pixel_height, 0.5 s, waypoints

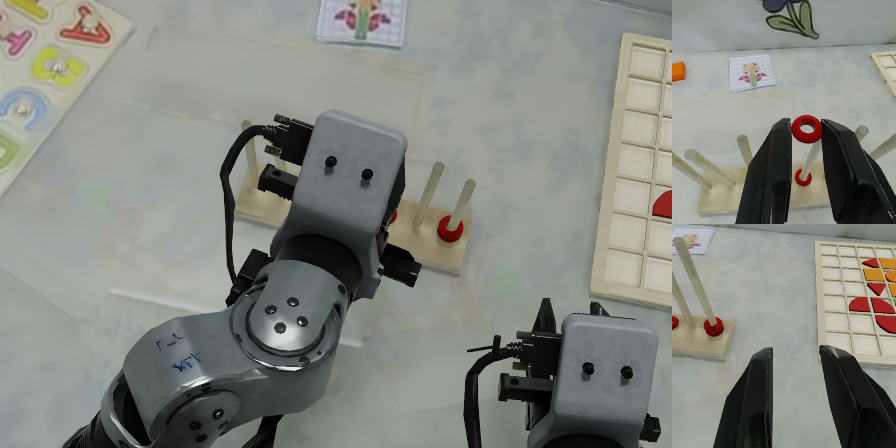R 152 623 170, 11 42 90, 99 0 -12, 25. L 27 581 266, 34 41 85, 93 2 -38, 17. Camera 711, 0 94 35, 100 0 0

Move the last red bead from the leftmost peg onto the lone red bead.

R571317088500500500499 L397161124501498500494
